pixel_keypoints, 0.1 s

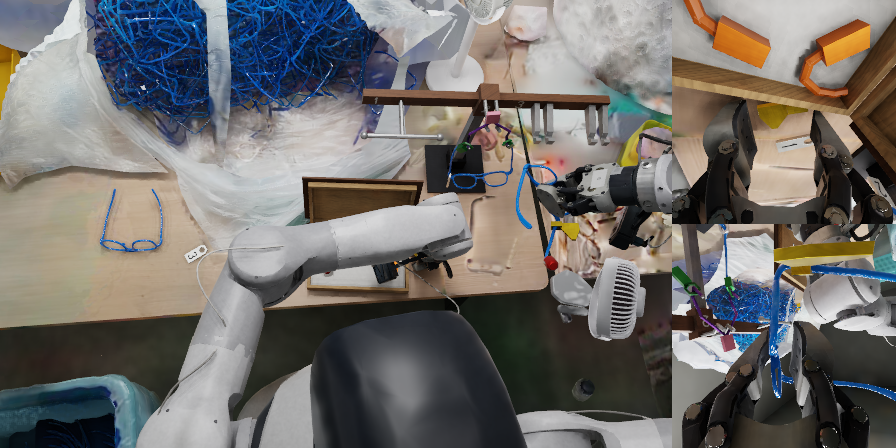R 337 -50 892, -66 3 75, -50 73 -46, 17. L 177 55 1178, -4 21 98, -33 -92 19, 50. Camera 1144, 0 -34 -94

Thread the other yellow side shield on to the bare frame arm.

R785444500709447495706460505 L593524504576514504588564503
